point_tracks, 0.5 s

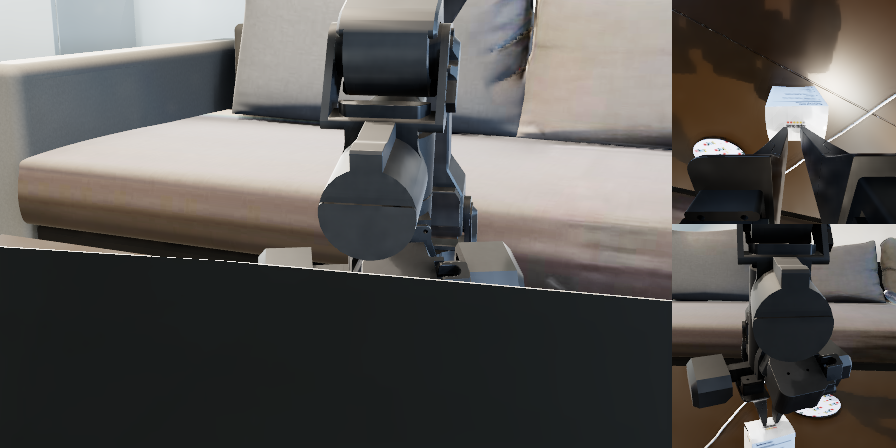R 38 104 653, 0 89 46, -100 3 -6, 12. Camera 351, 0 -96 -27
0: (389.5, 219.7, 0.598)
1: (405.9, 359.0, 0.654)
2: (364.4, 360.6, 0.652)

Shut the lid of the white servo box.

0: (389.0, 224.6, 0.603)
1: (404.5, 363.1, 0.658)
2: (363.3, 364.6, 0.656)
